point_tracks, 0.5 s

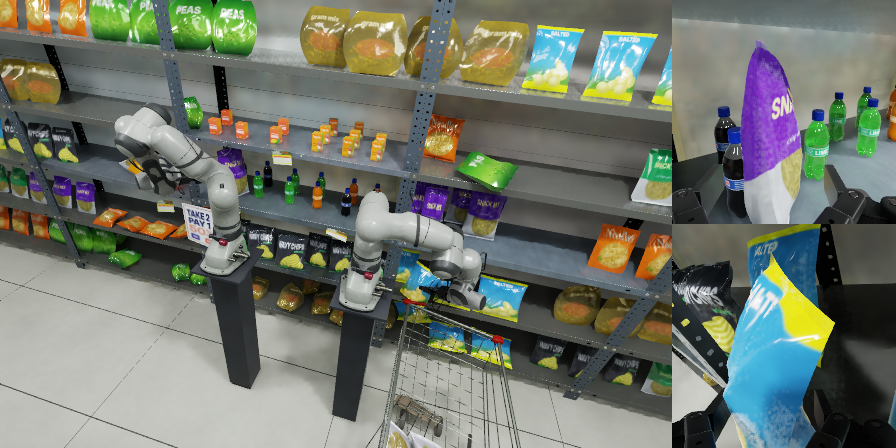R 486 347 1891, -55 -7 83, 82 12 56, 70. L -674 -265 1840, 72 -22 66, 68 44 -59, 83. Camera 1415, 6 -83 -56
0: (442.7, 292.6, 1.792)
1: (419.3, 287.3, 1.866)
2: (430.5, 287.7, 1.917)
10: (186.5, 177.1, 1.760)
11: (213.7, 177.7, 1.809)
12: (204.7, 170.8, 1.870)

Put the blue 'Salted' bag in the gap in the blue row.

0: (443.1, 292.8, 1.791)
1: (419.6, 287.6, 1.866)
2: (430.7, 287.9, 1.916)
